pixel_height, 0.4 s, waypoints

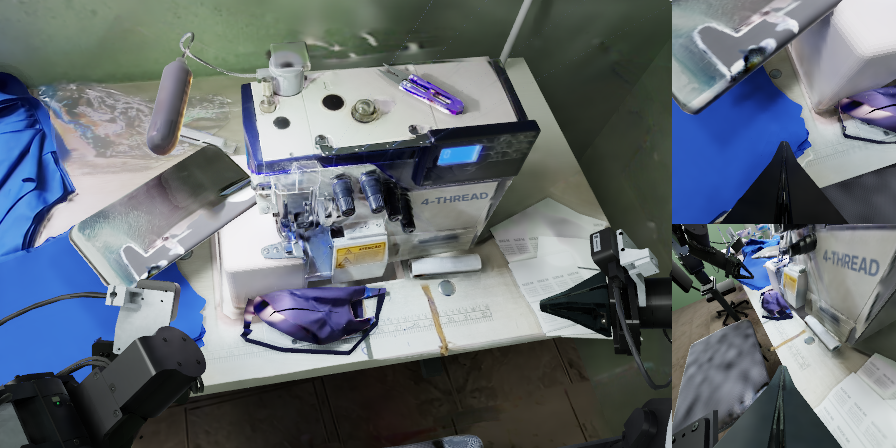R 308 596 260, -87 48 15, 26 19 95, 0. L -160 656 229, 4 69 72, 100 0 -6, 0. Camera 709, 6 85 52, 100 -8 0

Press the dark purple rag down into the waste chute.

R553306113 L177321028499501500500
